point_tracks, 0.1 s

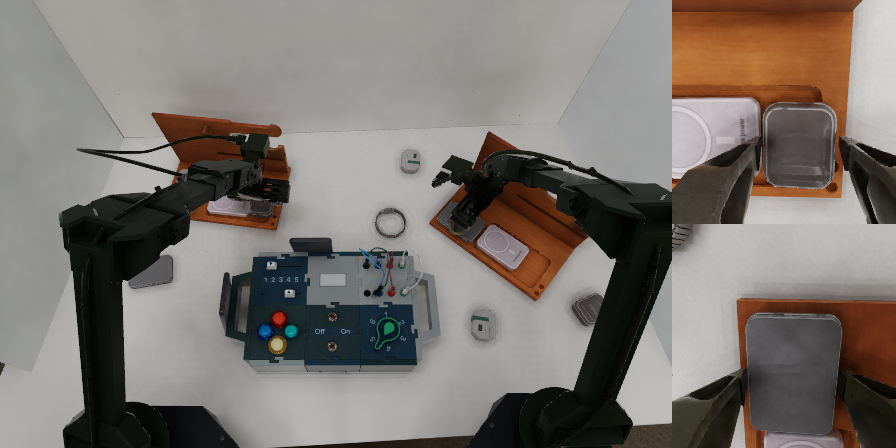R 280 -8 945, -11 44 89, 66 -64 39, 63. L -166 -50 966, 5 20 98, 99 11 -7, 53. Camera 871, -2 -46 -89
0: (486.0, 193.0, 0.838)
1: (452.7, 232.4, 0.929)
2: (473.1, 208.4, 0.961)
10: (248.9, 186.7, 0.848)
11: (278.2, 203.5, 0.963)
12: (246.4, 200.1, 0.968)

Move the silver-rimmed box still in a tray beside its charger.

0: (486.6, 192.7, 0.839)
1: (452.6, 232.8, 0.929)
2: (474.3, 207.4, 0.964)
10: (248.9, 186.9, 0.849)
11: (280.9, 203.9, 0.963)
12: (243.8, 200.0, 0.969)
